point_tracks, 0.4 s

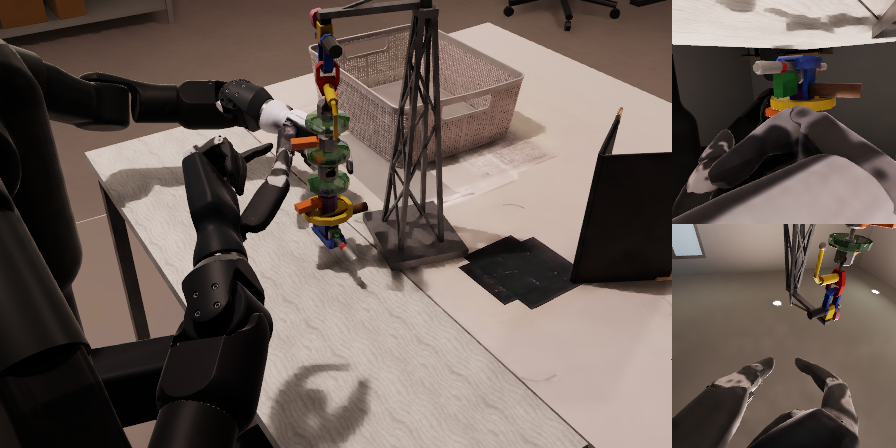R -65 -80 796, 63 -70 34, -72 -35 60, 20, tips 6 97 169, 8 140 178, -12 101 122, -23 102 121, -37 101 123. L -32 -80 1121, -3 62 -78, 100 -3 -7, 87, tips 29 84 164, 28 191 165, 30 111 106, 50 114 101, 65 118 97. Camera 683, -1 -82 -58
0: (201.1, 227.5, 0.755)
1: (288.8, 156.2, 0.784)
2: (264.8, 145.8, 0.808)
3: (0.006, 0.097, 0.169)
4: (0.008, 0.140, 0.178)
5: (-0.012, 0.101, 0.122)
6: (-0.023, 0.102, 0.121)
7: (-0.037, 0.101, 0.123)
10: (318.9, 131.5, 1.215)
11: (349.7, 170.8, 1.118)
12: (280.6, 173.4, 1.125)
13: (0.029, 0.084, 0.164)
14: (0.028, 0.191, 0.165)
15: (0.030, 0.111, 0.106)
16: (0.050, 0.114, 0.101)
17: (0.065, 0.118, 0.097)

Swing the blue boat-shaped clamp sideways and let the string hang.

0: (201.1, 227.6, 0.755)
1: (291.2, 157.4, 0.782)
2: (262.4, 145.0, 0.811)
10: (324.4, 146.1, 1.202)
11: (359.7, 184.4, 1.104)
12: (285.7, 186.7, 1.107)
13: (0.029, 0.085, 0.164)
14: (0.029, 0.190, 0.165)
